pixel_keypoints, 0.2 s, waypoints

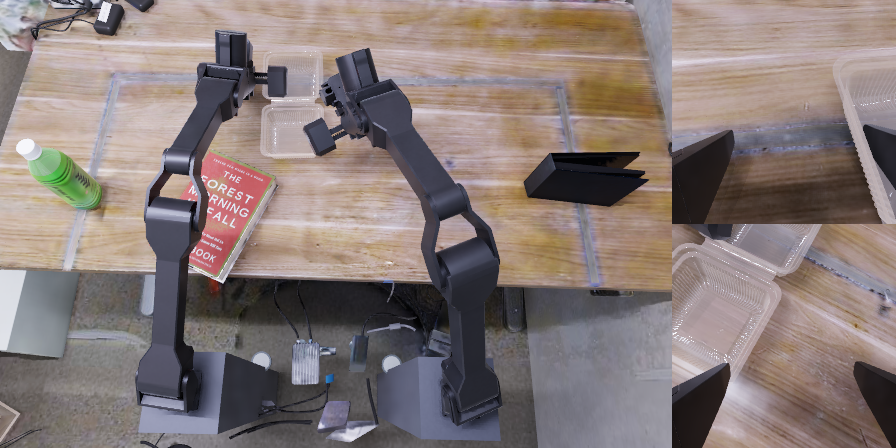R 18 -203 905, -22 -17 96, 87 -47 12, 85. L -193 -335 1026, 4 -45 89, 100 6 -2, 86. Camera 882, 0 -35 -94

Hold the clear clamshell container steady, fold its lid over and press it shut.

R526344500485367500533330500 L396296494429286500383289497
